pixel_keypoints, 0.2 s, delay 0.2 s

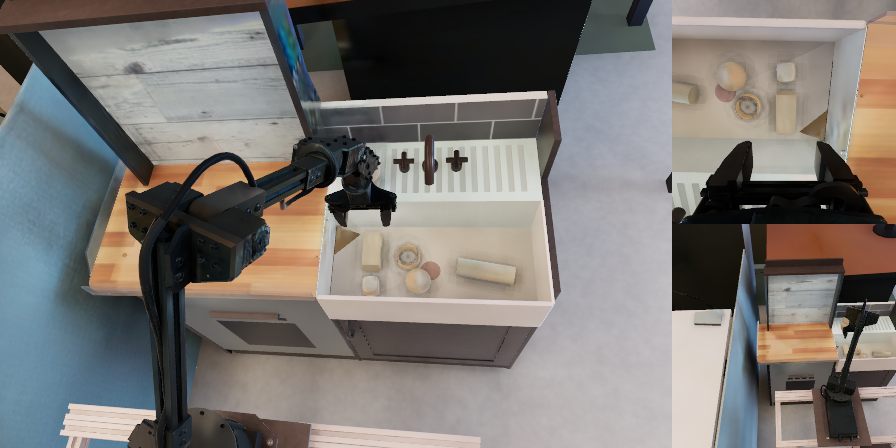R 43 -12 742, 18 46 87, -98 2 19, 55. Camera 793, -18 -45 -87

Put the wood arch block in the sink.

R516422497555489496502490497
